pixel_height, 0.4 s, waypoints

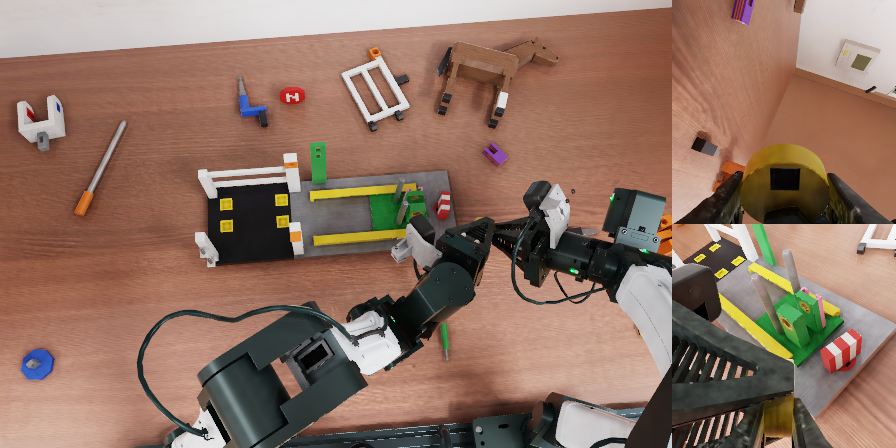R 246 778 261, -77 48 43, 59 26 76, 11. L 229 783 263, 61 25 75, -4 -94 35, 35. Camera 910, 1 94 33, 100 -1 0

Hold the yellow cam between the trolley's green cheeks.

R495233132500500500489 L482232128500500500514
